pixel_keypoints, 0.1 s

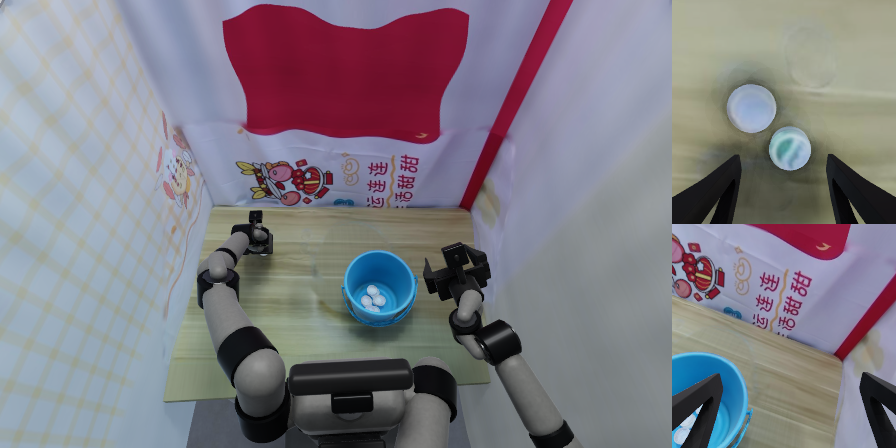R 253 73 846, -11 -59 80, 93 -34 -13, 89. L -265 80 1302, -3 21 98, 100 -4 3, 55. Camera 1179, -1 -54 -84

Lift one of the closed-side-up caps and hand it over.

L420526502438533502413535502
